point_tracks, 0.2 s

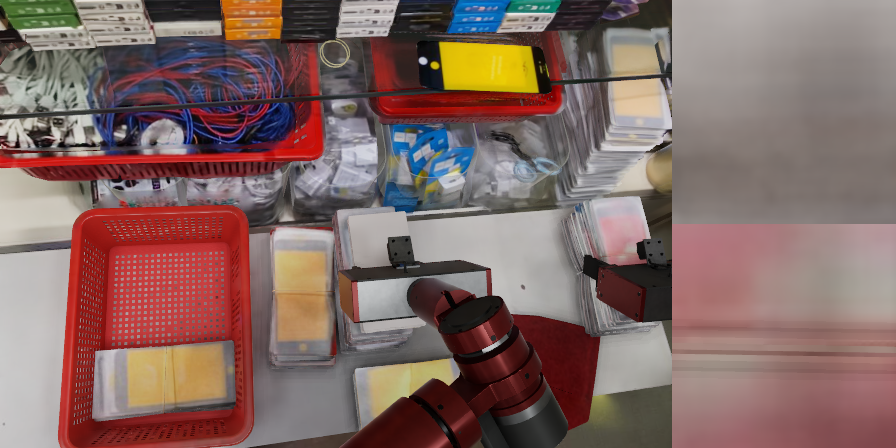R 408 58 811, -16 -23 96, 99 -7 15, 72. L 67 66 719, -16 -5 99, 99 -7 16, 70. Camera 781, 12 -31 -94
0: (680.4, 293.2, 0.696)
1: (588.7, 266.6, 0.804)
2: (646.7, 261.7, 0.818)
10: (416.5, 291.4, 0.600)
11: (421.8, 272.8, 0.726)
12: (354.0, 278.8, 0.712)

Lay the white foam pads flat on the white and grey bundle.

0: (678.3, 294.4, 0.699)
1: (600.3, 266.8, 0.811)
2: (632.5, 264.1, 0.818)
10: (416.1, 292.7, 0.604)
11: (420.9, 274.2, 0.729)
12: (354.9, 280.2, 0.716)
